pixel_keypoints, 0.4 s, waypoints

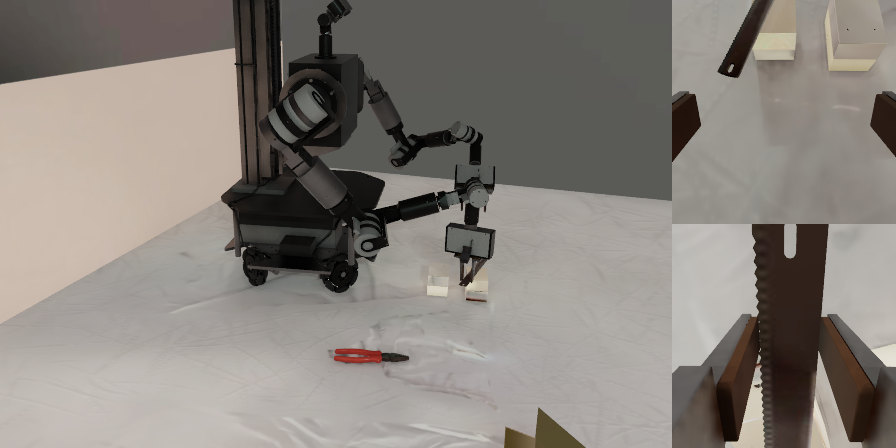R 409 166 1975, 0 94 34, -88 -16 44, 25. L 493 -59 2268, -12 90 -42, -99 -6 16, 74. Base. Camera 947, 0 -94 -34

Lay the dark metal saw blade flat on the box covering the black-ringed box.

R631537507633590509624588506 L637432500621474500651477500
